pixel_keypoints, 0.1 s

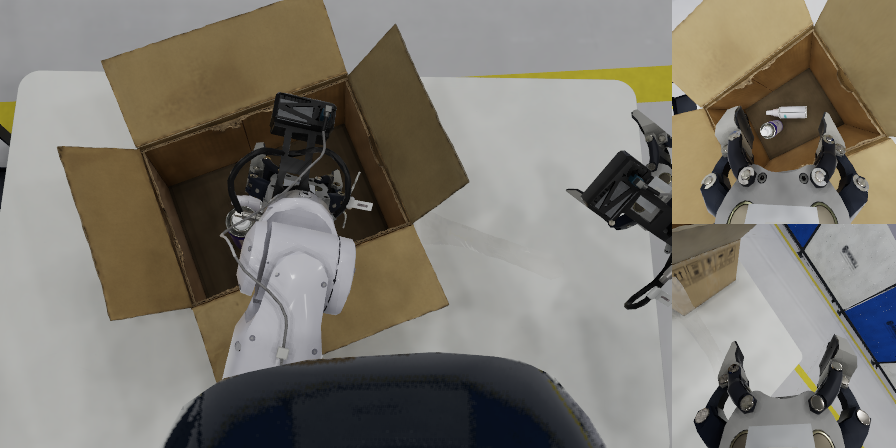R 317 -88 885, -50 -63 60, 57 -76 -32, 107. L -51 -70 920, -5 -47 88, 97 18 16, 92. Camera 1089, 0 -27 -96

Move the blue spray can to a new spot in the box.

R840483500 L429499519465443519385454526
